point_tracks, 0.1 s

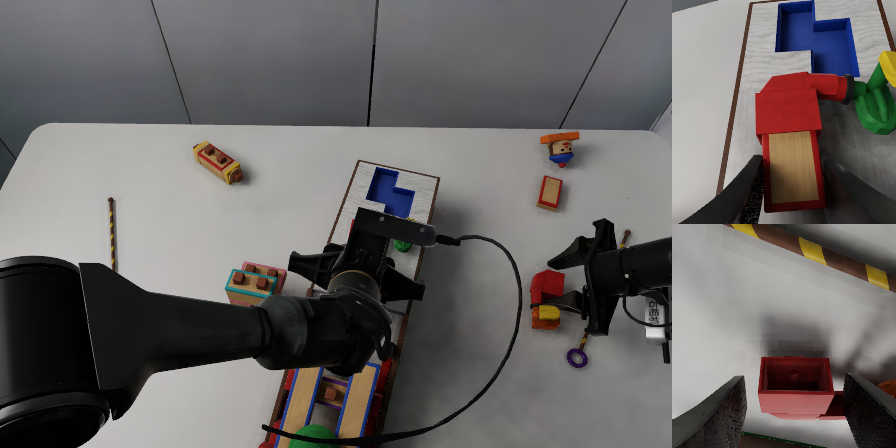R 326 88 722, -44 27 86, -28 86 -42, 55. L 30 46 660, 8 -22 97, 98 20 -3, 31. Camera 665, 0 -58 -81
0: (636.1, 268.3, 0.619)
1: (560.1, 261.2, 0.738)
2: (555.3, 308.0, 0.707)
10: (354.5, 289.3, 0.544)
11: (376.9, 261.8, 0.659)
12: (339.9, 254.1, 0.661)

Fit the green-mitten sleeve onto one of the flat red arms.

0: (635.5, 269.1, 0.621)
1: (560.1, 261.8, 0.740)
2: (554.9, 308.1, 0.709)
10: (354.6, 289.3, 0.544)
11: (372.5, 260.8, 0.660)
12: (344.9, 255.0, 0.661)
